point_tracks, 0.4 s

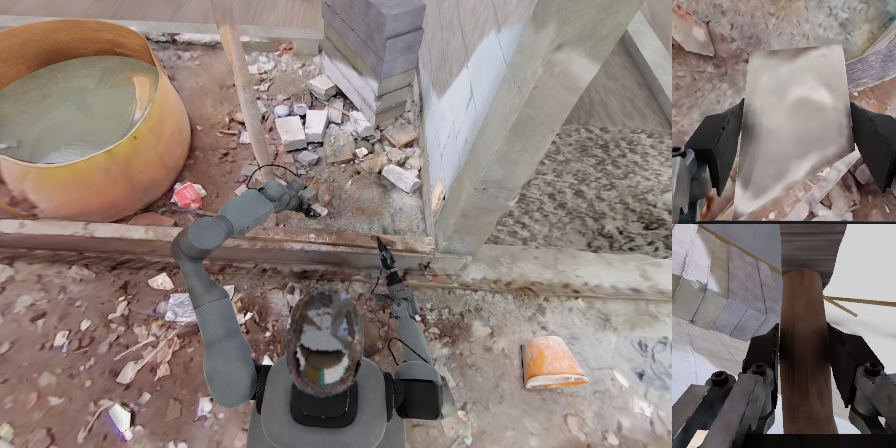R 177 61 1423, -30 -94 16, -42 -2 -91, 28. L -85 -55 1453, 41 15 90, 64 66 -40, 62. Camera 1681, 1 -50 -86
0: (389.2, 267.6, 1.404)
1: (381.4, 239.1, 1.445)
2: (377.8, 239.3, 1.401)
10: (300.7, 204.9, 1.345)
11: (321.5, 217.1, 1.436)
12: (309.3, 204.3, 1.469)

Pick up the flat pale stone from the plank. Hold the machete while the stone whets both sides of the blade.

0: (388.4, 261.5, 1.374)
1: (378.4, 234.4, 1.423)
2: (377.6, 233.2, 1.404)
10: (287.9, 206.3, 1.312)
11: (307.6, 214.8, 1.411)
12: (301.6, 207.8, 1.427)
